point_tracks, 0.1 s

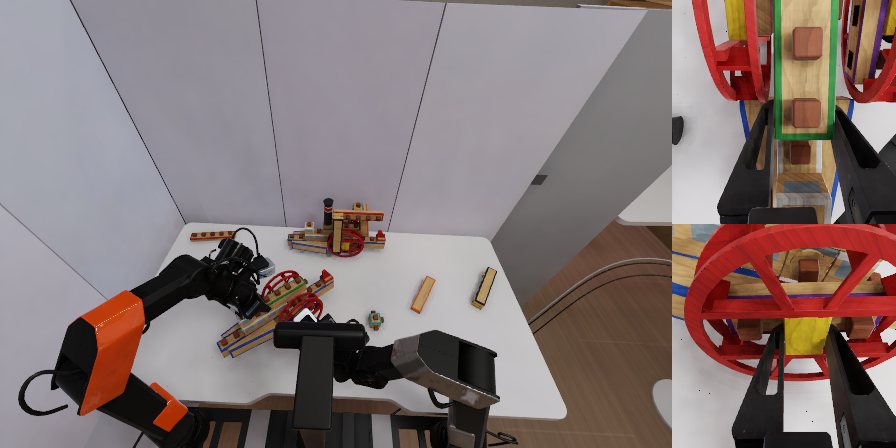R -84 251 737, -52 -26 81, 74 -61 29, 24. L -184 209 721, 41 48 77, 63 47 -62, 31. Camera 808, 4 -69 -72
0: (327.0, 346.6, 0.639)
1: (298.0, 324.5, 0.730)
2: (310.8, 312.9, 0.743)
10: (233.1, 290.8, 0.628)
11: (269.9, 311.2, 0.705)
12: (260.6, 298.3, 0.737)

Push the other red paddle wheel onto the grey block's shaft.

0: (325.6, 342.8, 0.640)
1: (299.8, 316.9, 0.733)
2: (305.8, 311.7, 0.739)
10: (234.0, 292.2, 0.627)
11: (268.1, 309.5, 0.711)
12: (264.5, 304.4, 0.724)
